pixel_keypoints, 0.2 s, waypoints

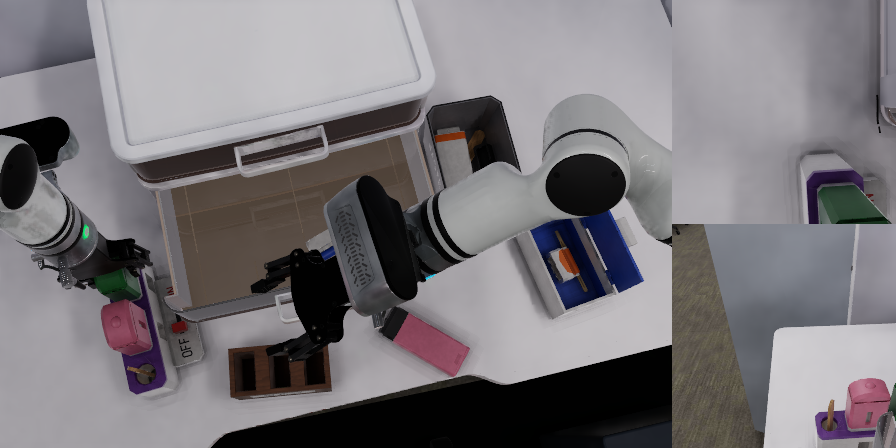R -58 88 692, -71 40 58, -27 -91 30, 58. L -266 58 856, 1 31 95, 96 -27 8, 45. Camera 978, 0 -28 -96

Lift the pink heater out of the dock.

R538570501456699501437577503 L238526485303558487244582486
